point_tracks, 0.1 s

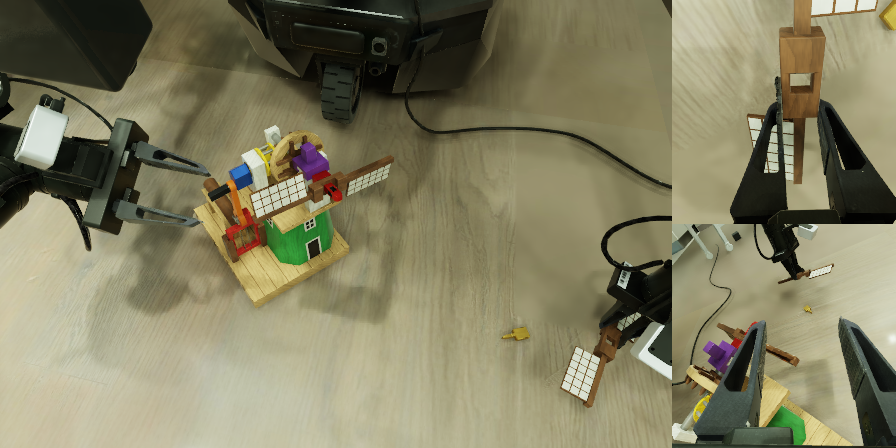R -139 -28 461, 98 22 -5, -22 96 -18, 44. L 356 131 609, -19 57 80, -80 -56 20, 19. Camera 642, 0 -58 -82
0: (72.7, 168.6, 0.467)
1: (200.2, 163.6, 0.467)
2: (181.7, 227.0, 0.455)
10: (690.0, 282.6, 0.513)
11: (602.0, 317.7, 0.614)
12: (630.7, 336.4, 0.605)

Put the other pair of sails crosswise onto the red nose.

0: (72.8, 168.6, 0.467)
1: (200.5, 163.2, 0.467)
2: (181.7, 227.6, 0.455)
10: (688.5, 278.0, 0.511)
11: (602.9, 316.8, 0.608)
12: (616.7, 327.3, 0.604)
